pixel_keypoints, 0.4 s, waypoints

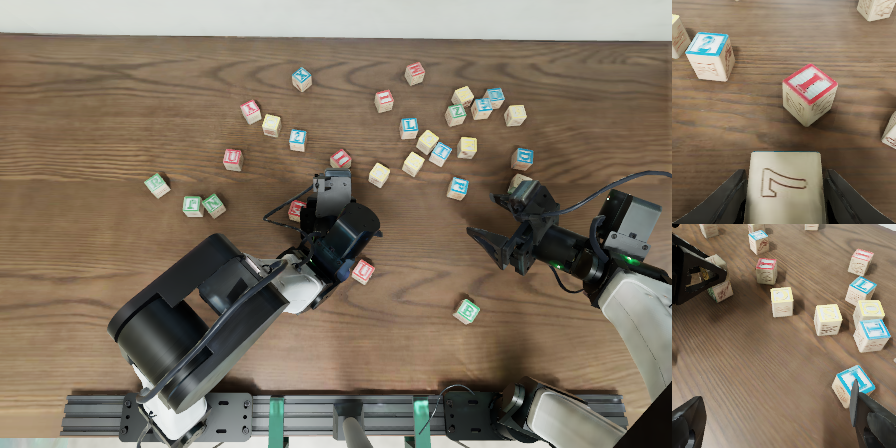R 238 -12 694, -69 -39 61, 64 -72 26, 68. L -8 -55 797, -1 -65 76, 100 1 2, 36. Camera 787, 2 -32 -95

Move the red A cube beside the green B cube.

R724537500632522500664459502 L495531483516462484474462484
